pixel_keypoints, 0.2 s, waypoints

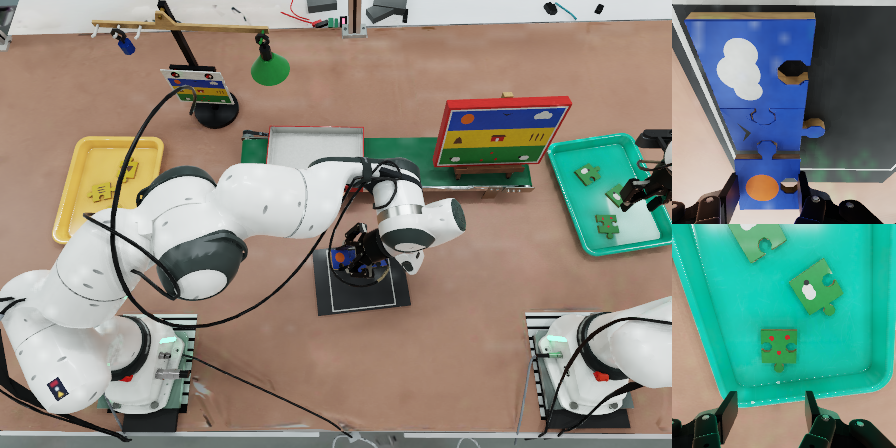R 723 -41 955, 2 52 86, 100 1 -3, 60. L 16 91 1033, -65 31 70, 11 94 -32, 50. Camera 1042, -3 -32 -95

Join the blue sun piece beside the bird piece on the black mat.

R834429500780475500818475500 L538533497507560505504544492
